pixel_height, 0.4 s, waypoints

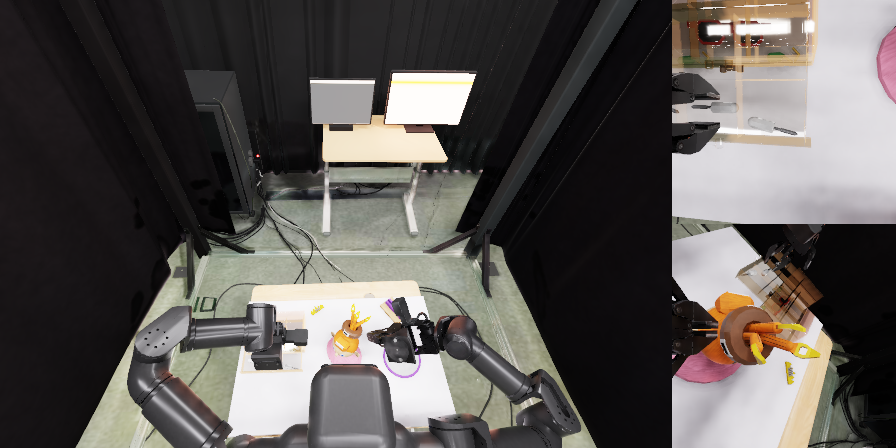R 145 1005 405, -76 61 25, 57 43 70, 0. L -201 1100 358, 0 100 -9, 4 -9 -100, 21. Camera 1211, 2 73 68, 100 -2 0

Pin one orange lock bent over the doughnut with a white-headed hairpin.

R371336206 L275359112500500500501
